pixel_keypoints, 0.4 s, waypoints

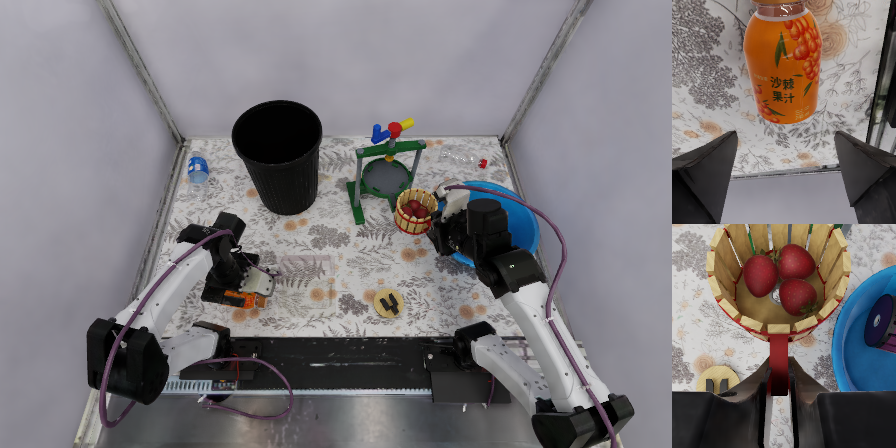R 223 18 837, -37 -36 86, 89 -39 22, 12. L -278 154 912, 5 52 85, -19 84 -50, 80. Camera 961, -1 -51 -86

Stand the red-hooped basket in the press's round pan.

R612507569578483562585479559 L374561500384621498399562502
